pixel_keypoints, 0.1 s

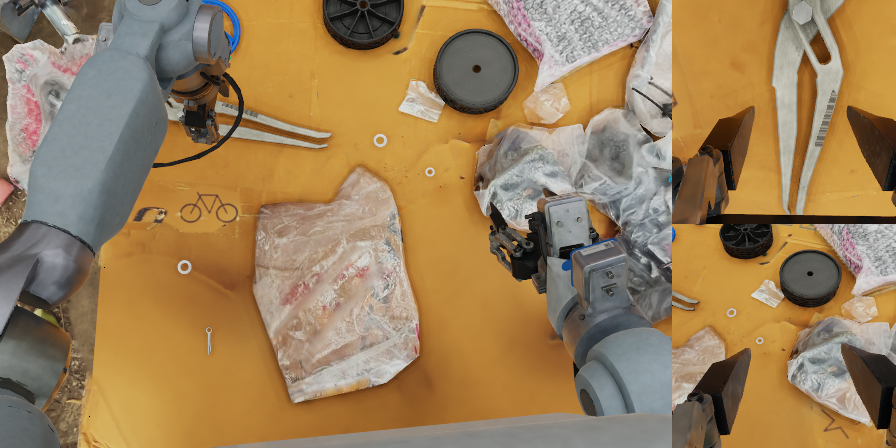R 203 -25 1014, -18 -54 82, 97 -25 5, 61. L -151 -140 1199, 8 19 98, 16 -97 18, 61. Camera 1193, 0 -17 -99

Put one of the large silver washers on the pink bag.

R685497518631438526669424524 L352298457382297462369393462
